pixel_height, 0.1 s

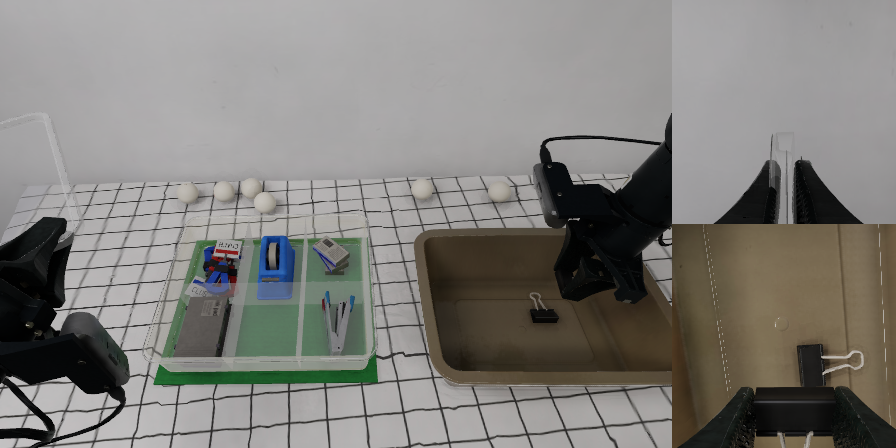R 274 424 304, -20 98 3, 11 -1 99, 32. L -264 277 254, 6 0 100, 0 100 0, 6. Camera 546, -2 73 69, 100 3 0

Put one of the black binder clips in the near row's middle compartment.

R538276127500505501493 L054235270500500500494
